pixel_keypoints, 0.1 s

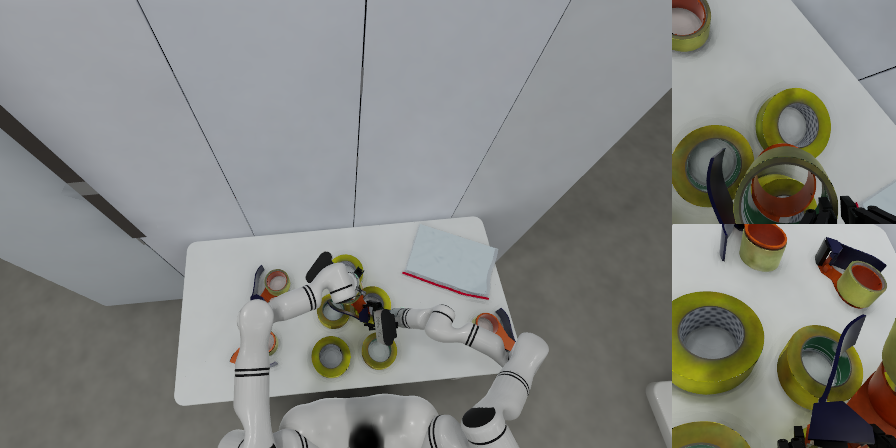R 106 305 1275, -52 15 84, -7 -99 13, 51. L 58 178 1213, 15 11 98, 58 -82 0, 7. Camera 1397, -2 -45 -90

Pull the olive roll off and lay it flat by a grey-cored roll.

R564645487540646491541632488 L508588482515585484511591483
